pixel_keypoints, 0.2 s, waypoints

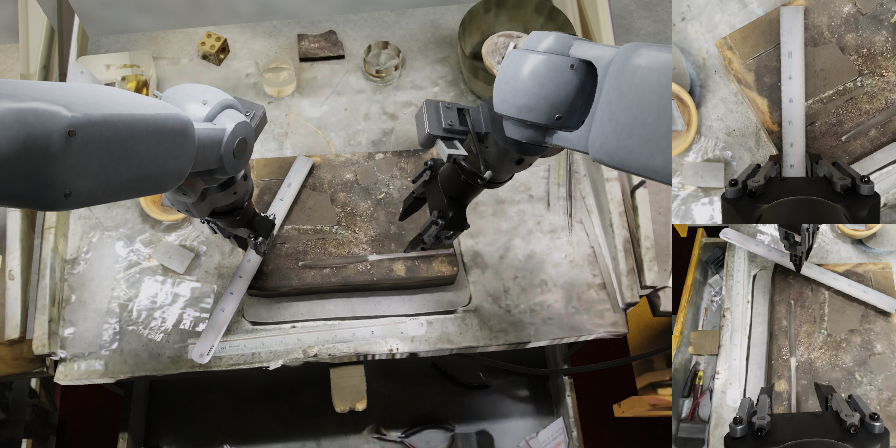R 90 11 804, -35 44 83, -9 -90 43, 45. L -112 35 860, 7 41 91, 92 34 -22, 26. Camera 843, -4 -43 -90

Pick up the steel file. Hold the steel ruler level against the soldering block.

R618445501574545502568482500 L407483502430541506417534499
